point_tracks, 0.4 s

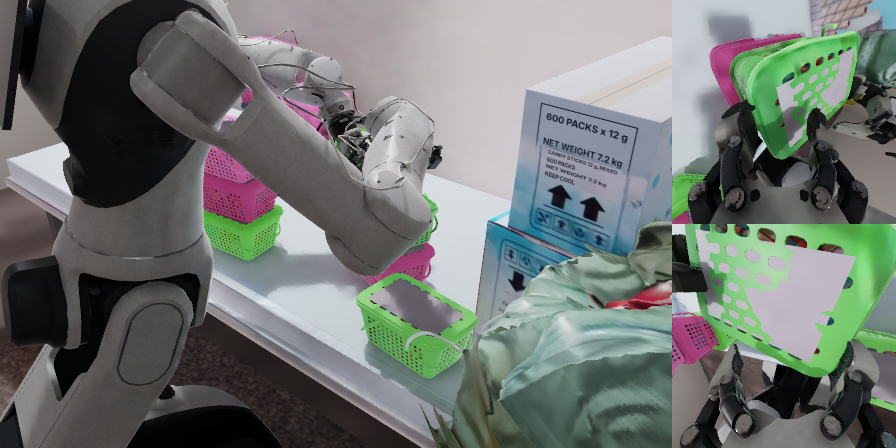R 95 -27 1344, -4 51 86, 63 68 -38, 103. L 73 -94 1465, 43 89 -14, 23 -26 -94, 55. Camera 833, -1 -87 -49
0: (390.3, 175.6, 1.241)
1: (363.9, 189.5, 1.367)
2: (404.5, 231.5, 1.321)
10: (345.7, 131.9, 1.483)
11: (375.0, 174.6, 1.430)
12: (365.2, 185.9, 1.501)

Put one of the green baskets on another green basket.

0: (389.3, 163.3, 1.233)
1: (362.2, 177.4, 1.359)
2: (403.3, 219.0, 1.316)
10: (347.3, 122.1, 1.463)
11: (376.9, 164.4, 1.409)
12: (368.1, 176.6, 1.478)
